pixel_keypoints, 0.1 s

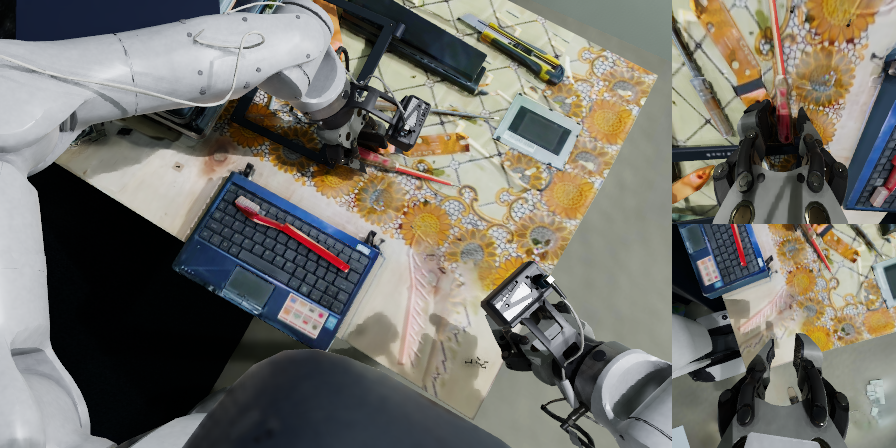R 202 109 721, -44 -29 85, 76 -63 17, 26. L 44 -104 890, 40 41 82, -39 89 -25, 33. Camera 843, 0 -27 -96

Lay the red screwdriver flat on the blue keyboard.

R740703500649653500678612501 L498331498522423498538374499
